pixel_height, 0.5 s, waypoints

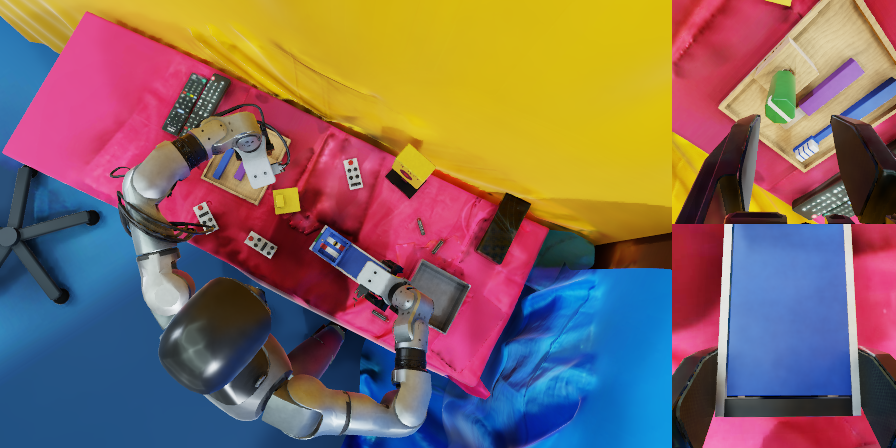R 86 1087 32, -40 85 36, 57 -7 82, 66. L -170 1014 288, -1 100 -1, -95 -2 -32, 40. Camera 1131, 0 99 14, 100 0 0

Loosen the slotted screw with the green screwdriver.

R366271039499494507460 L257156117500500500501
